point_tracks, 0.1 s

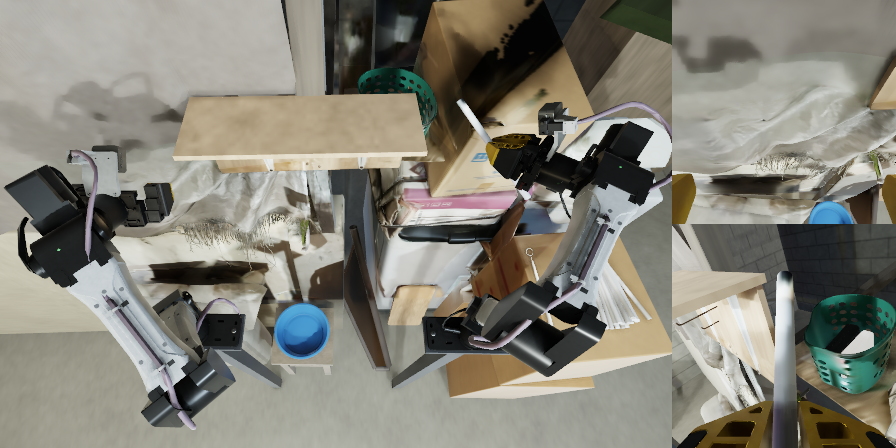R 281 -138 675, -77 -49 42, 64 -53 55, 11. L -366 -64 693, 0 -47 88, 100 -1 -1, 94. Camera 1461, -1 -46 -89
0: (564.5, 175.2, 0.625)
1: (491.6, 149.6, 0.666)
2: (498.9, 142.1, 0.684)
10: (97.6, 219.1, 0.587)
11: (165.6, 188.6, 0.693)
12: (102.9, 189.3, 0.694)

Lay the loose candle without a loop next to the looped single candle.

0: (573.5, 203.9, 0.661)
1: (511.3, 167.3, 0.709)
2: (518.8, 161.9, 0.719)
10: (97.6, 219.1, 0.587)
11: (165.6, 188.5, 0.692)
12: (102.9, 189.1, 0.693)
